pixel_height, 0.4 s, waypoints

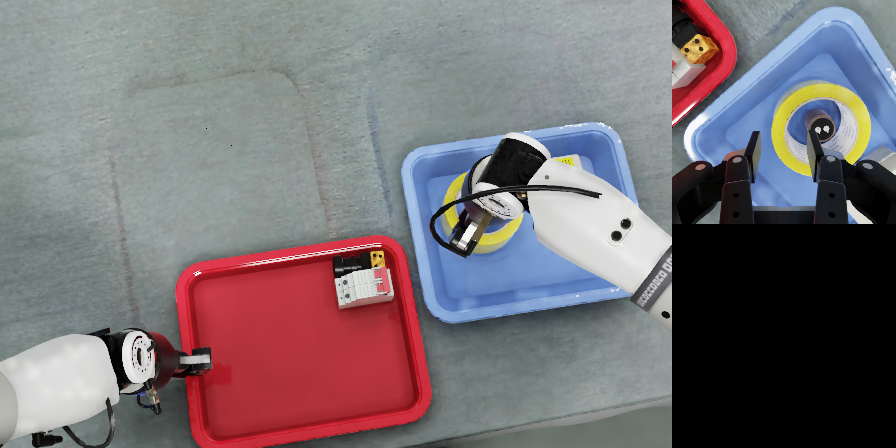R 174 1050 297, -8 100 5, 51 -1 86, 41. L -197 1131 108, 26 97 3, 96 -26 10, 18. Camera 1159, 0 96 26, 100 0 0

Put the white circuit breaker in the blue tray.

R428252113497441493501 L189369028500500500482
